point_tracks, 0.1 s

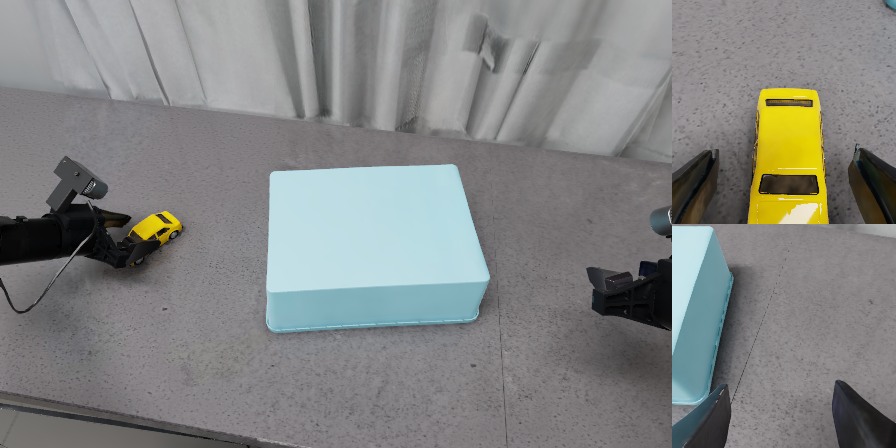R 322 58 530, -8 -20 98, 100 -7 7, 56. L -319 14 753, 49 -3 87, 77 49 -41, 74. Camera 636, 0 -62 -78
0: (713.6, 316.8, 0.412)
1: (589.1, 277.7, 0.527)
2: (653.5, 272.8, 0.532)
10: (62.8, 237.1, 0.649)
11: (155.0, 247.7, 0.734)
12: (120.3, 218.6, 0.773)

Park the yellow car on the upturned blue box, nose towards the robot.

0: (713.5, 316.7, 0.412)
1: (589.1, 277.7, 0.527)
2: (653.4, 272.9, 0.532)
10: (74.4, 237.8, 0.665)
11: (161.7, 247.0, 0.752)
12: (130.4, 221.0, 0.787)
